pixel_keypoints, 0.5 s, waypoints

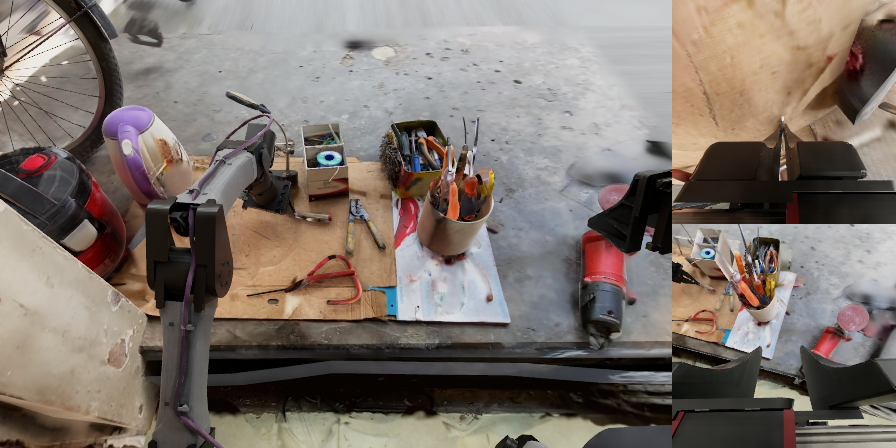R 389 -11 502, -21 -36 91, 97 -19 15, 59. L -114 -28 875, 9 36 93, 26 -91 32, 3. Camera 700, -2 -59 -80

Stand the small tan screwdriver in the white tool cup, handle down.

R869544500752496499802479501 L446441378457466397454476401
